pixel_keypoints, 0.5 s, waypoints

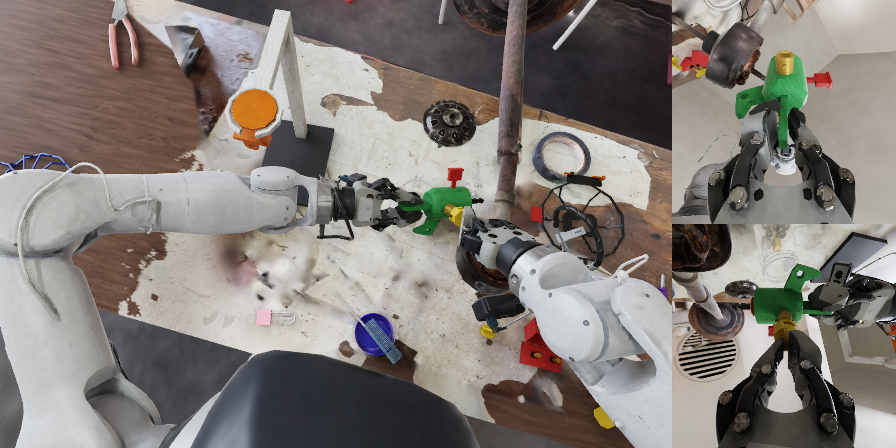R 207 -4 600, -25 -40 88, -97 10 -24, 4. L 140 -32 661, 99 3 11, 7 -91 -40, 9. Camera 833, 0 -27 -96

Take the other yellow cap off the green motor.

R684554494637498494626500496 L511468502580463505577479500
